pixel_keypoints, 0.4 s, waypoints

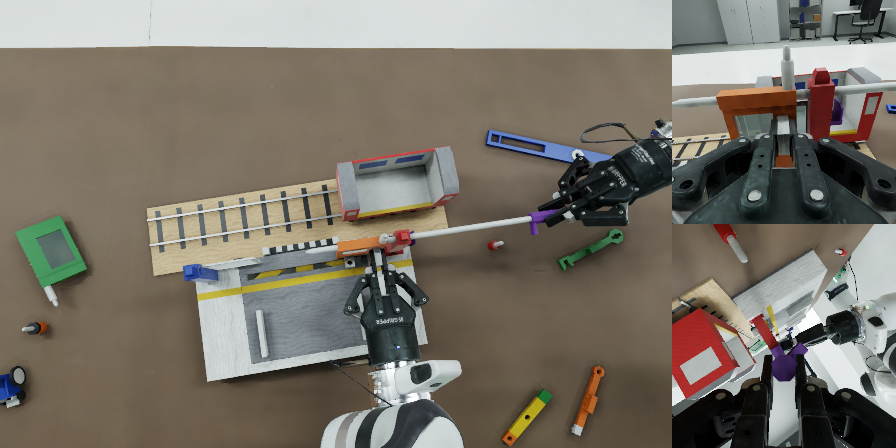R 332 -16 718, -81 46 35, 14 74 -66, 18. L 66 54 736, -12 -91 39, 99 -9 10, 13. Camera 873, 1 -15 -99

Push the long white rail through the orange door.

R790421501708474492714488509 L555665500548550499536552501
